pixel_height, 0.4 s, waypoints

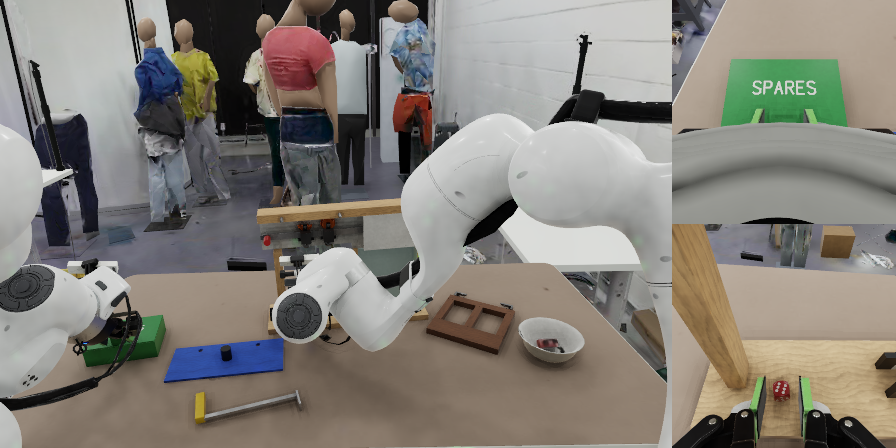R -97 542 843, -8 51 85, 100 1 9, 33. L -468 521 740, -13 72 68, 98 0 18, 45. Camera 581, -2 37 93, 100 4 0

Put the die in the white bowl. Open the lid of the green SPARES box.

R303311033500500500501 L116337060500500500499
